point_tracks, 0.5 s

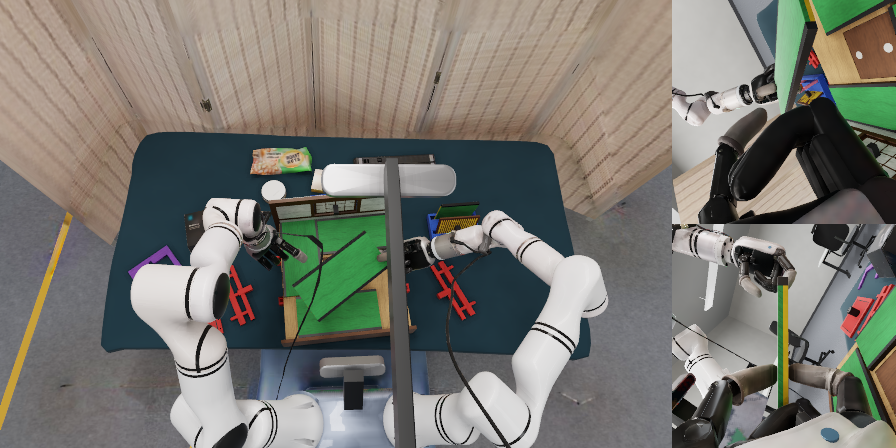R 101 86 1078, -95 24 -21, -21 2 98, 7, tips 14 97 111, 5 111 147, -8 77 94, -25 82 77, -43 75 77. L -81 79 1012, 91 17 38, -38 -7 92, 30, tips 20 94 119, 44 119 142, 34 76 79, 51 74 70, 61 80 51. Camera 1238, 1 -40 -92
0: (420.1, 246.6, 1.103)
1: (378.1, 258.8, 1.064)
2: (374.8, 258.2, 1.091)
3: (0.014, 0.097, 0.111)
4: (0.005, 0.111, 0.147)
5: (-0.008, 0.077, 0.094)
6: (-0.025, 0.082, 0.077)
7: (-0.043, 0.075, 0.077)
10: (250.9, 250.3, 0.967)
11: (298.2, 256.4, 1.035)
12: (304.6, 259.4, 0.989)
13: (0.020, 0.094, 0.119)
14: (0.044, 0.119, 0.142)
15: (0.034, 0.076, 0.079)
16: (0.051, 0.074, 0.070)
17: (0.061, 0.080, 0.051)

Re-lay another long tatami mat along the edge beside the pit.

0: (399.4, 232.7, 1.077)
1: (360.8, 255.9, 1.035)
2: (357.5, 254.6, 1.054)
10: (257.5, 250.9, 0.959)
11: (304.8, 259.9, 1.024)
12: (310.8, 263.4, 0.979)
